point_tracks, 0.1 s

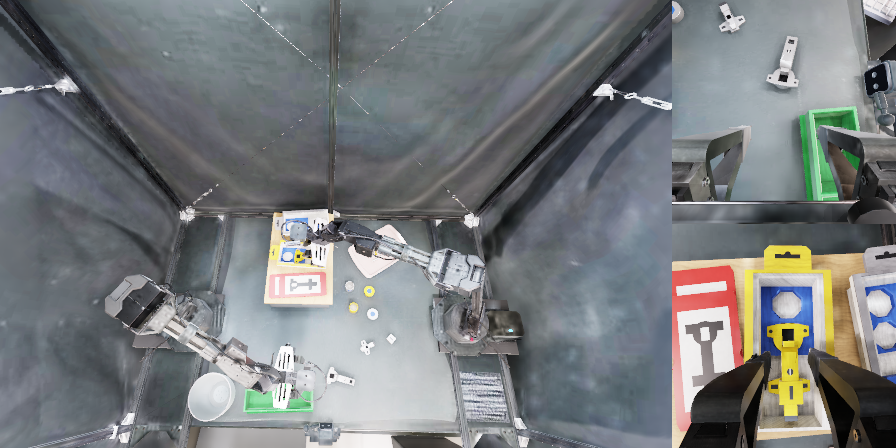R -102 86 1008, -59 30 74, 5 -91 41, 27. L -101 457 913, 46 39 80, -6 91 -41, 62. Camera 1135, 3 -44 -90
0: (325.7, 240.4, 0.919)
1: (304.5, 256.7, 0.998)
2: (305.9, 243.3, 1.018)
10: (277.9, 376.1, 0.818)
11: (300.9, 391.2, 0.896)
12: (303.7, 360.8, 0.930)

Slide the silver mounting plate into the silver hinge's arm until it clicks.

0: (329.1, 241.8, 0.908)
1: (306.9, 258.2, 0.986)
2: (308.1, 244.3, 1.006)
10: (289.1, 373.6, 0.831)
11: (310.8, 390.3, 0.906)
12: (313.7, 360.3, 0.942)
